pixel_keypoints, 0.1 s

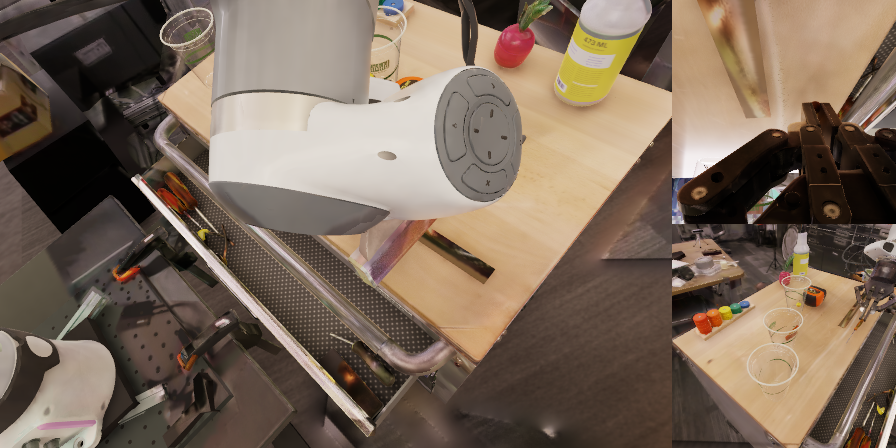R -34 -48 522, -31 -1 95, -70 68 -23, 8. Camera 451, -20 -46 -86

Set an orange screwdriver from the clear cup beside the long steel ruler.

R507437492486442494475457498
